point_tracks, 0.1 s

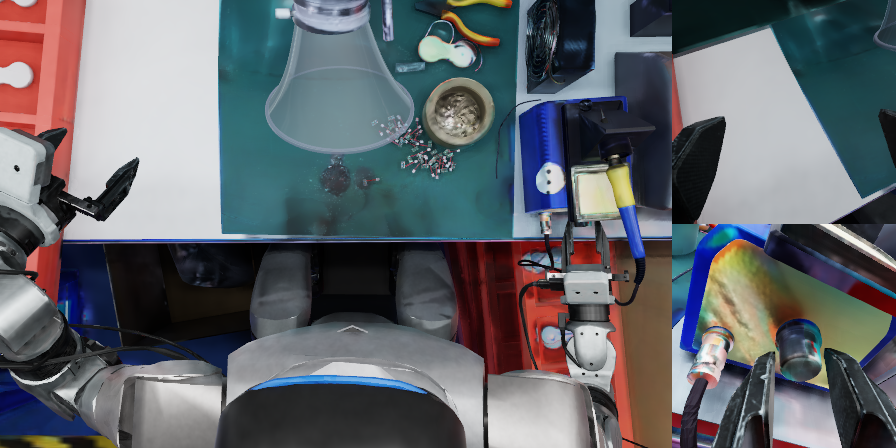R 335 -1 684, 3 -98 18, 89 -6 -45, 25. L -256 -77 537, 36 -71 60, 91 40 -6, 82. Camera 734, -3 0 -100
0: (588.5, 313.3, 0.663)
1: (564.6, 224.5, 0.695)
2: (601.6, 222.5, 0.674)
10: (11.6, 233.0, 0.465)
11: (137.9, 170.3, 0.534)
12: (53.2, 132.7, 0.541)

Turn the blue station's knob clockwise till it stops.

0: (592.3, 313.6, 0.660)
1: (570.6, 224.4, 0.689)
2: (598.7, 222.6, 0.675)
10: (11.5, 233.0, 0.465)
11: (137.9, 170.3, 0.534)
12: (53.1, 132.7, 0.541)
